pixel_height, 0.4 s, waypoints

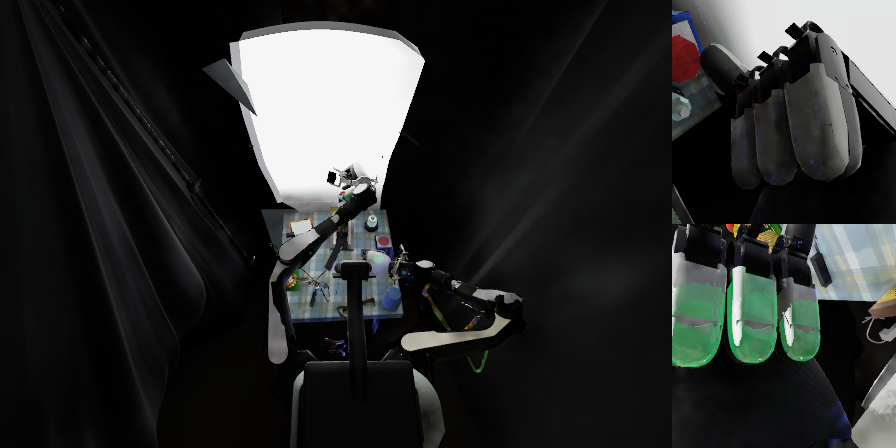R 158 1135 540, -14 99 4, 96 14 -23, 77, tips 46 130 71, 58 30 86, 27 85 -5, 45 78 -12, 57 80 -32. L 26 944 765, -22 98 2, 26 4 96, 27, tips 37 -101 73, 40 -51 79, 18 -76 6, 34 -76 -8, 49 -75 -21. Camera 1256, 0 84 55, 100 0 0

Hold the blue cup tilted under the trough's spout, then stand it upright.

R387267167496525511509t500501500i500499500 L340191337490481485562t497480502i499521505
